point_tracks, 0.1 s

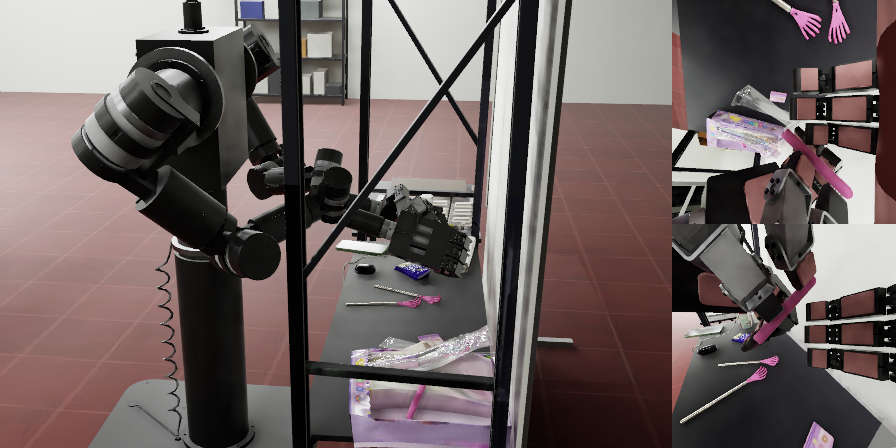R 274 34 1908, 79 -47 40, 44 88 16, 37, tips -22 93 159, -34 129 158, -38 150 133, -35 169 108. L 233 58 1930, 67 2 -75, -49 -73 -46, 10, tips -19 -100 154, -25 -121 139, -40 -123 103, -39 -142 78. Camera 925, 0 -94 -34
0: (409.2, 260.5, 1.860)
1: (440.3, 227.4, 1.903)
2: (449.8, 247.4, 1.912)
3: (-0.022, 0.093, 0.159)
4: (-0.034, 0.129, 0.158)
5: (-0.038, 0.150, 0.133)
6: (-0.035, 0.169, 0.108)
10: (393.8, 244.8, 2.019)
11: (425.3, 242.7, 1.923)
12: (430.4, 251.2, 1.937)
13: (-0.019, -0.100, 0.154)
14: (-0.025, -0.121, 0.139)
15: (-0.040, -0.123, 0.103)
16: (-0.039, -0.142, 0.078)

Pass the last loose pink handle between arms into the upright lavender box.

0: (408.6, 259.5, 1.863)
1: (439.7, 226.5, 1.907)
2: (449.1, 246.2, 1.916)
3: (-0.022, 0.093, 0.158)
5: (-0.038, 0.149, 0.133)
6: (-0.035, 0.169, 0.107)
10: (393.8, 244.8, 2.019)
11: (425.5, 242.9, 1.923)
12: (430.3, 250.9, 1.936)
13: (-0.020, -0.100, 0.154)
14: (-0.024, -0.121, 0.139)
16: (-0.039, -0.141, 0.078)
